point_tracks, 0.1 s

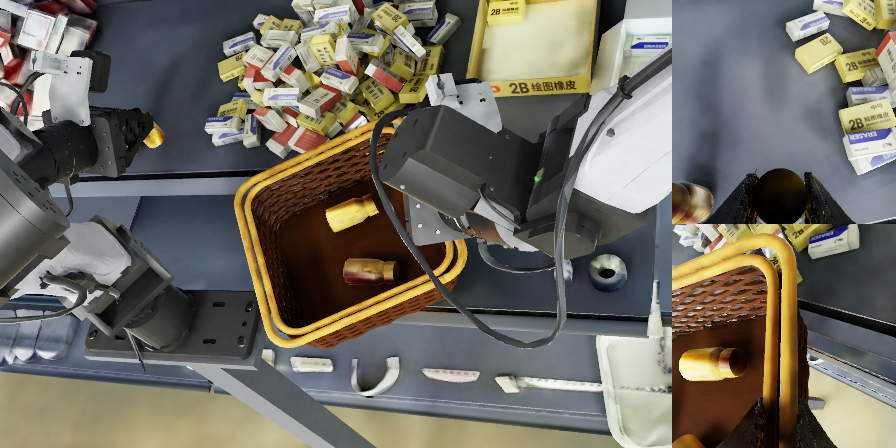R 85 -30 755, -26 -10 96, 96 -14 24, 13. L -229 -117 949, 52 -36 78, 85 15 -50, 24. Camera 699, -36 -47 -81
0: (485.5, 201.9, 0.640)
1: (412.0, 194.0, 0.751)
2: (445.9, 189.3, 0.759)
10: (55.9, 153.1, 0.856)
11: (151.4, 124.1, 0.938)
12: (123.6, 120.9, 0.960)

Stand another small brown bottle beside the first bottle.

0: (485.4, 201.8, 0.640)
1: (418.7, 193.0, 0.753)
2: (439.1, 190.1, 0.758)
10: (62.6, 156.0, 0.868)
11: (146.9, 121.7, 0.955)
12: (134.1, 120.1, 0.964)
